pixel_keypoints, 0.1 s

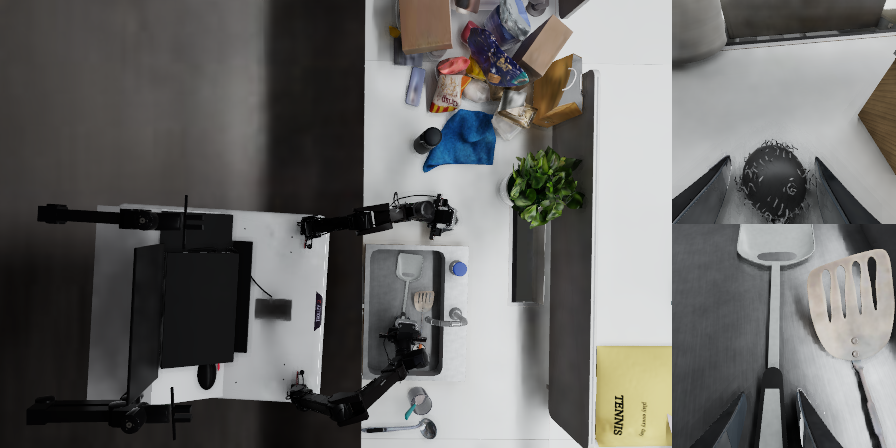R 245 353 1992, 7 -74 67, 99 11 2, 40. L 428 -15 1994, 89 16 43, -18 98 1, 66. Camera 2000, 1 1 -100

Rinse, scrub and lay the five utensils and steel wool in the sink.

R565686502559642503572645503 L589486500613509500617479500
